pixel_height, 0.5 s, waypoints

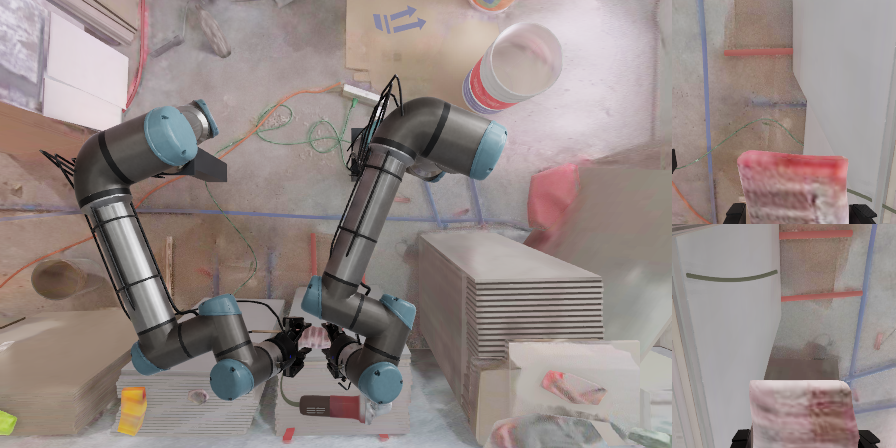R -54 1026 -296, 43 90 0, 0 0 100, 59. L -4 1021 -296, -34 94 0, 1 0 -100, 61. Camera 1183, 2 100 0, 100 -2 0

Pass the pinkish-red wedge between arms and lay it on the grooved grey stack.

R306338159500500500460 L326338163500500500527
